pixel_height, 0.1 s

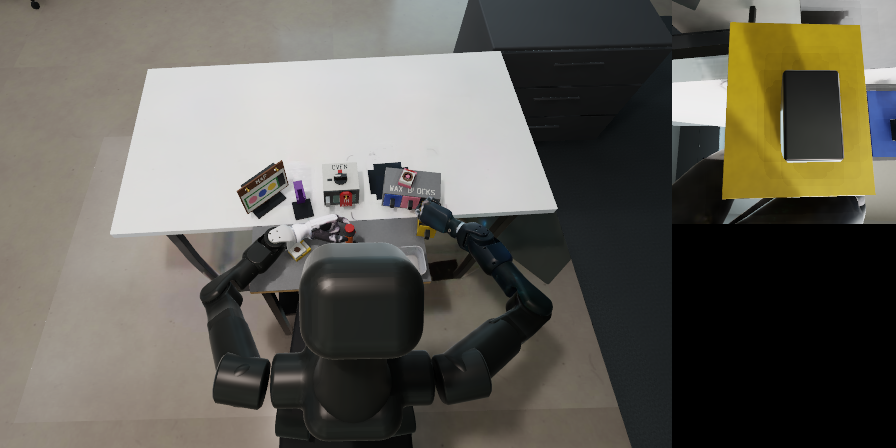R 284 1114 645, 8 52 85, -100 -1 9, 43, tips 1 89 169, 0 149 180, -12 94 122, -29 102 125, -46 106 121. L 22 1057 517, 83 1 -56, 56 -1 83, 22, tips -2 107 157, -2 156 162, 11 110 106, 31 106 108, 49 108 108. Camera 1174, -1 89 46, 100 1 0

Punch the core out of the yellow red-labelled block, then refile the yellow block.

R429207058499500500457t500500500i500500500r500500500 L349236114499501500478t500499500i500499500
